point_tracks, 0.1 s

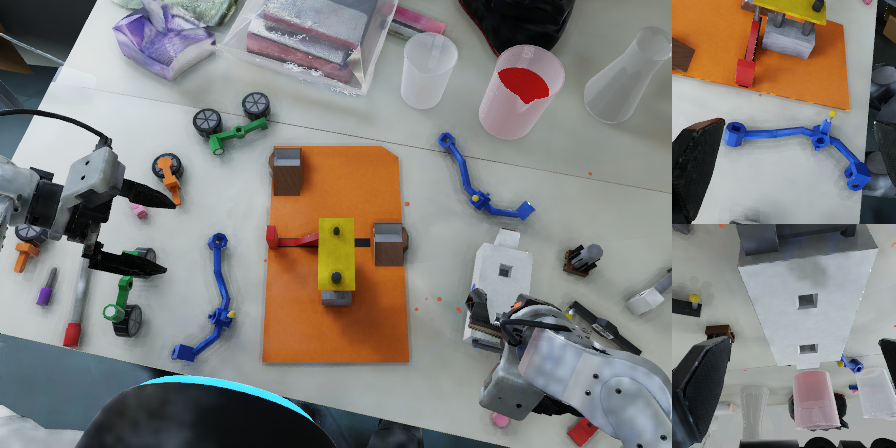R 205 100 585, 10 -8 99, -94 -34 6, 82. L -202 12 578, 82 27 50, 8 81 -58, 82. Camera 682, 0 -37 -93
0: (543.0, 341.4, 0.466)
1: (553.1, 324.5, 0.581)
2: (469.2, 293.8, 0.588)
10: (46.1, 203.9, 0.518)
11: (155.8, 272.8, 0.548)
12: (166.7, 199.8, 0.607)

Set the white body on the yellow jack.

0: (533.1, 348.3, 0.475)
1: (550.4, 323.5, 0.588)
2: (464.1, 301.9, 0.599)
